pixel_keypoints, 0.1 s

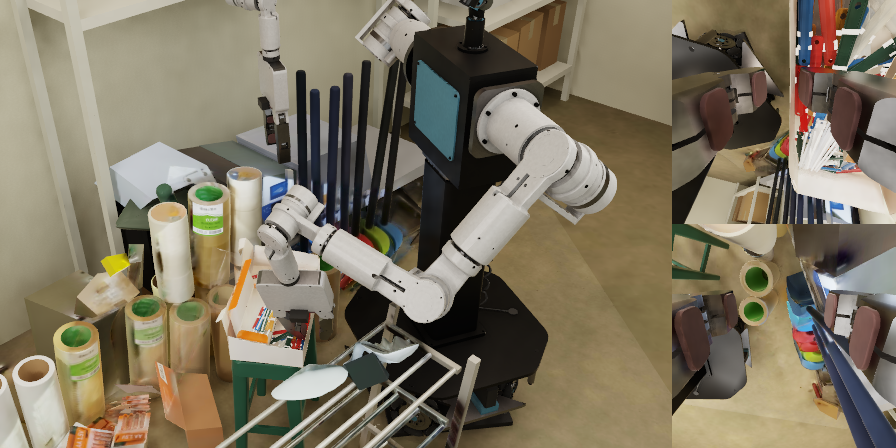R -169 -216 2254, 2 82 57, -32 -54 78, 101. L -56 269 1913, 17 54 82, -98 -3 22, 47. Camera 1755, 0 -83 -56

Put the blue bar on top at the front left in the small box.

R440335500448404500437376500 L468624496466657495490659496
